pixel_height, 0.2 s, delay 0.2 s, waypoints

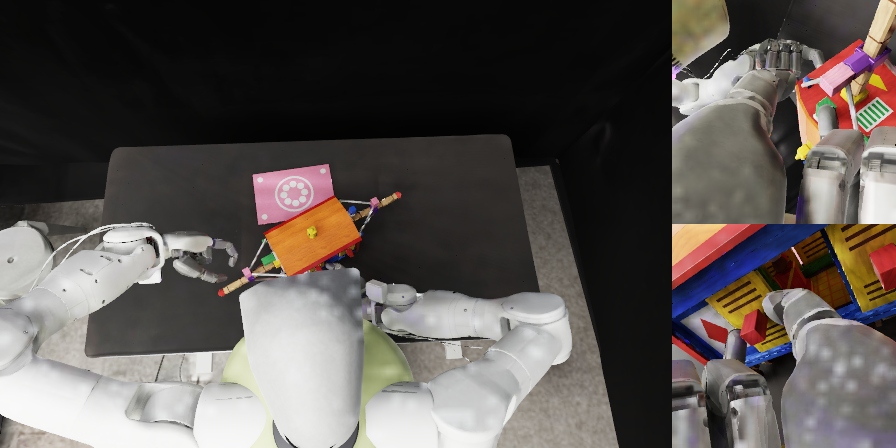R -22 1126 272, -63 -17 76, 77 -25 59, 26, tips -41 -75 199, -37 -107 197, -20 -74 103, 1 -77 96, 20 -84 87. L -239 1034 251, 62 64 -46, 30 35 89, 29, tips -46 74 199, -43 111 199, -20 74 102, 0 76 96, 18 82 86. Camera 1217, 1 94 33, 100 -1 0

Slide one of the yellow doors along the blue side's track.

R322271091500500500502t500499500i500501500m500500500 L223272175476476490503t500501500i500500500m500500500
